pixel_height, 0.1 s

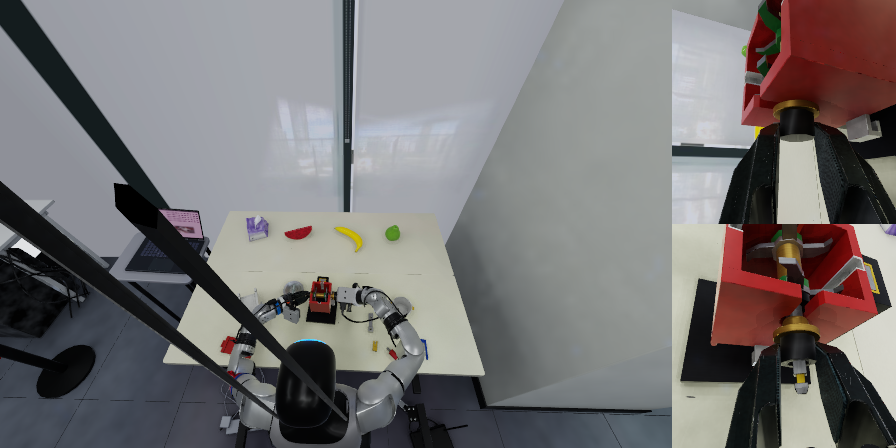R -19 891 435, -78 54 31, 9 -39 92, 19. L -136 891 440, 82 26 51, -5 92 -38, 19. Camera 1005, -2 74 67, 100 3 0

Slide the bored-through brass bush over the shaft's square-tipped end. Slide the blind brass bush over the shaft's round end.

R336296114500500500498 L306295114500500500481
